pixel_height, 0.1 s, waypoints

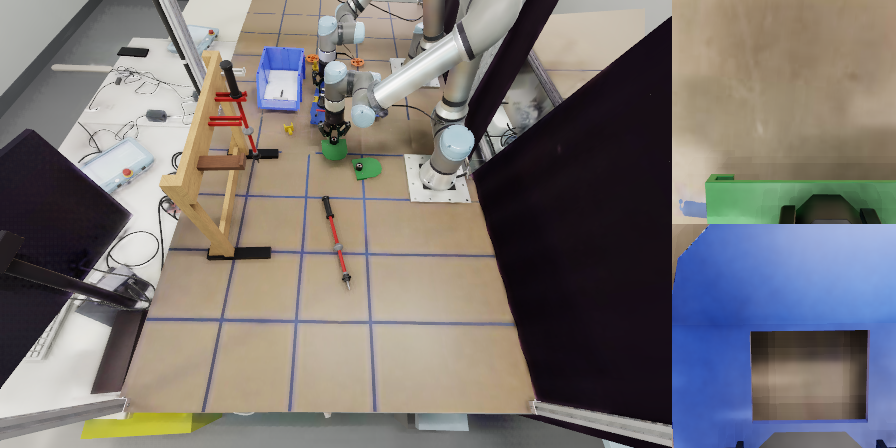R -19 882 1227, -1 100 0, 99 1 -13, 67. L 18 854 869, 1 100 0, 100 -1 8, 30. Camera 914, 3 88 47, 100 -3 0

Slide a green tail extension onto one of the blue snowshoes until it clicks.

R327092032500500499460 L334139065500501500470
